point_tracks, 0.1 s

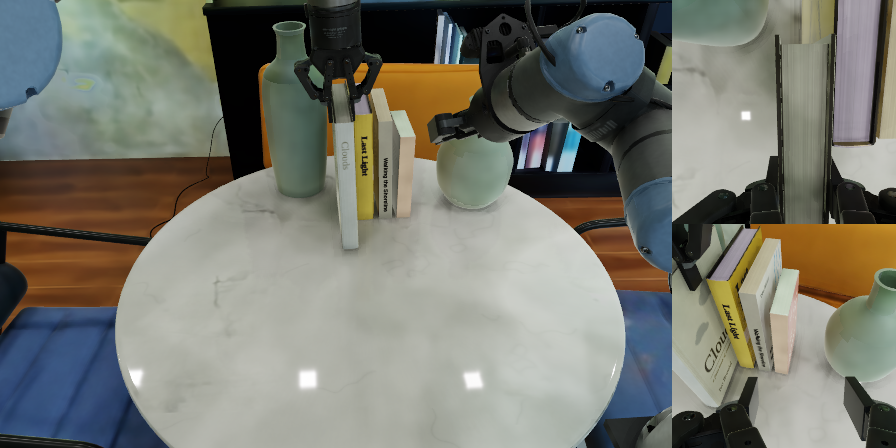R 177 -130 785, -18 6 98, 97 -17 19, 60. L 9 -180 886, 7 80 59, 100 -9 0, 30. Camera 616, -3 -80 -60
0: (499.1, 111.9, 0.667)
1: (433.3, 137.6, 0.777)
2: (485.1, 129.5, 0.792)
10: (336.1, 38.6, 0.815)
11: (356.8, 111.6, 0.886)
12: (325.9, 114.4, 0.886)

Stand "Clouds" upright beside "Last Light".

0: (499.0, 111.8, 0.667)
1: (433.2, 137.6, 0.777)
2: (485.1, 129.5, 0.792)
10: (336.2, 38.5, 0.815)
11: (361.5, 111.1, 0.886)
12: (321.2, 114.8, 0.886)
